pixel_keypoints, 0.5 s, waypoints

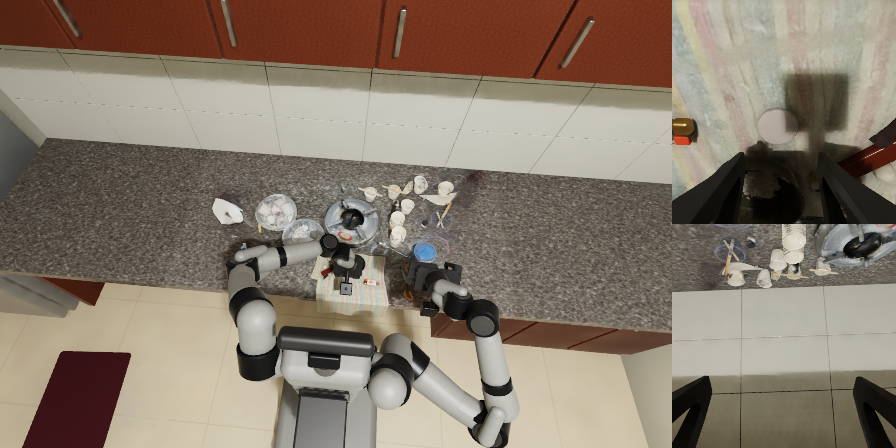R 257 110 977, 5 -36 93, -99 -11 1, 89. L 42 193 1338, -2 51 86, -99 -10 4, 45. Camera 1298, 1 -51 -86

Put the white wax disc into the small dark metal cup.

L513561513501579512522582511
